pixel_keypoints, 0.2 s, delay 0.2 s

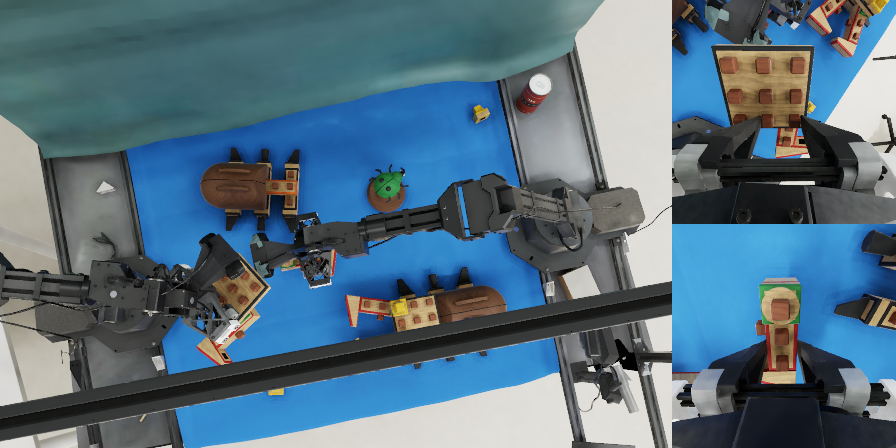R -45 70 1361, -1 19 98, -20 -96 19, 31. L -199 148 1123, 35 19 92, 67 63 -39, 45. Camera 1399, 0 -21 -98

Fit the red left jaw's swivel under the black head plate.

R479536503480556505479543501 L352616499393629507388618491
